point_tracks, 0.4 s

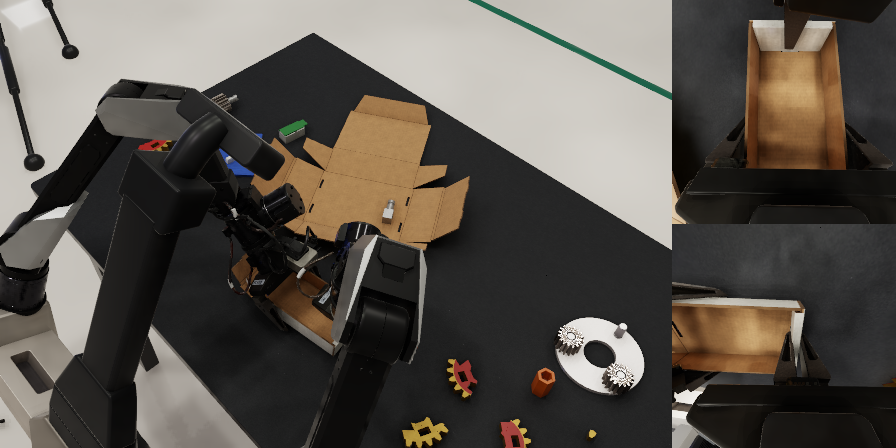R 21 178 1091, 0 51 86, 82 49 -29, 9. L -58 138 1129, 52 80 29, -61 59 -53, 92. Camera 964, 0 -65 -76
0: (349.9, 301.5, 0.988)
1: (341.7, 325.8, 1.095)
2: (356.0, 335.2, 1.087)
10: (264.2, 249.0, 1.094)
11: (281.0, 325.8, 1.100)
12: (322.7, 283.3, 1.159)

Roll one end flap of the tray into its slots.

0: (347.8, 300.1, 0.988)
1: (342.9, 326.6, 1.094)
2: (352.8, 333.0, 1.088)
10: (259.5, 244.7, 1.092)
11: (275.2, 322.2, 1.101)
12: (317.8, 277.6, 1.163)
